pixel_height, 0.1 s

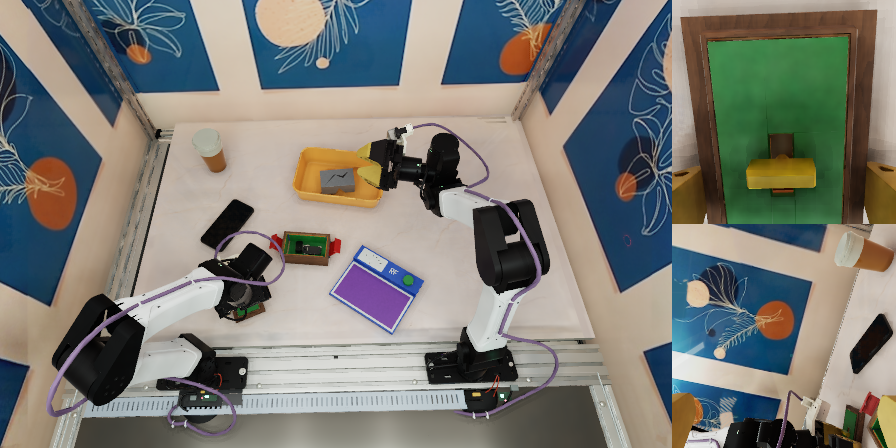R 50 722 585, -98 0 19, 4 97 23, 92. L -245 948 341, -10 97 23, 92 0 40, 76. Camera 961, -2 86 51, 100 2 0

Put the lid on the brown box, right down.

R363164239500500500501 L244296029502500499494
